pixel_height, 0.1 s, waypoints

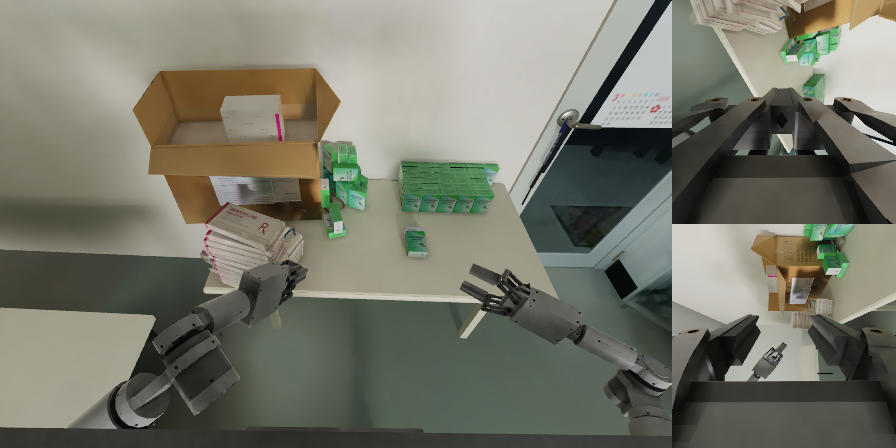R 306 622 391, -82 1 58, 1 100 0, 55. L -80 620 403, 34 64 68, 29 -76 57, 0. Base. Camera 932, 0 75 67, 100 0 0

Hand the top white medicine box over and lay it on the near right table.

R470279309500500500499 L300273312499499500500 B514506501
